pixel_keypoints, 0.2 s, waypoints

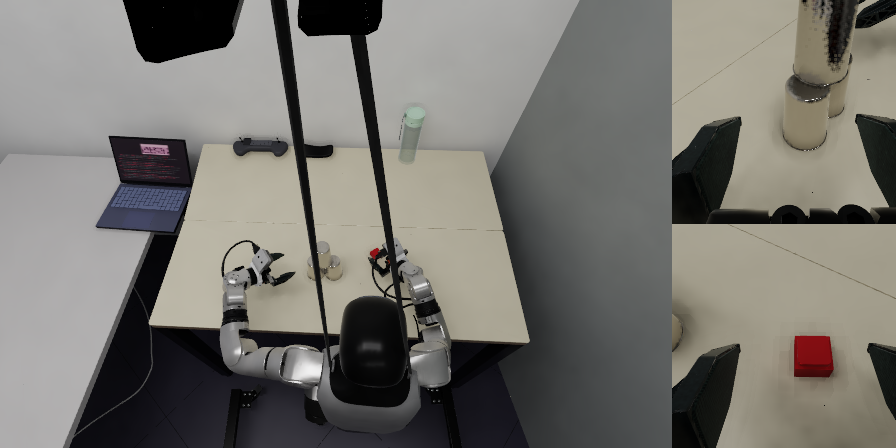R 139 93 1097, -48 -33 81, 83 -46 30, 72. L -146 119 1021, 80 -23 56, 54 69 -48, 66. Camera 1031, -2 -56 -83

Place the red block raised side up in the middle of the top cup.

R570569504533555504559533505 L413580500459579498443543502
